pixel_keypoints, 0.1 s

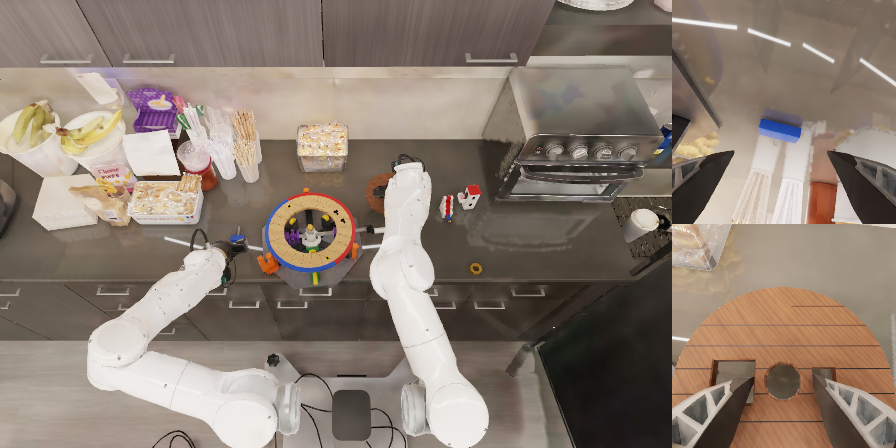R 182 -104 1368, -7 3 100, 99 -13 7, 44. L -338 62 1346, 6 -24 97, -97 21 11, 77. Camera 1234, -1 -51 -86

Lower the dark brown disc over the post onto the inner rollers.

R552444484543451487549449485 L382543494381534497411520492
